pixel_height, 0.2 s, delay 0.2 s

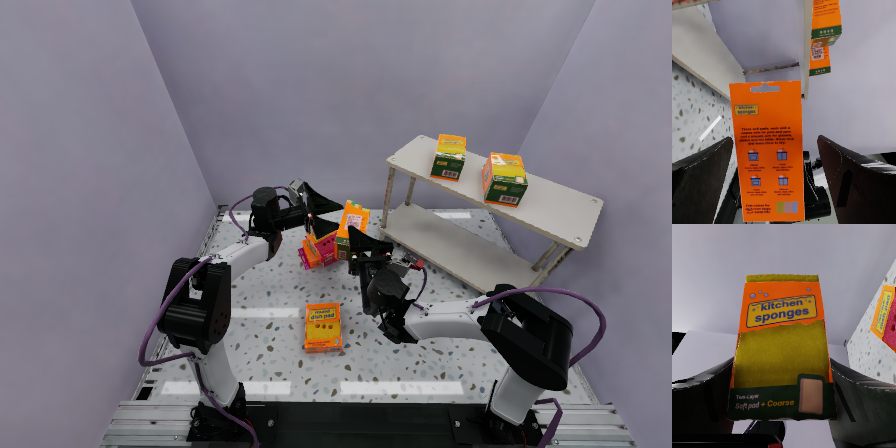R 31 547 479, -4 -13 99, -2 99 13, 69. L -8 529 541, 94 0 35, 6 -99 -15, 86. Camera 809, -2 72 70, 100 2 0

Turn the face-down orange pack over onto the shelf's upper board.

R361223307502504485494 L323222276506499510501
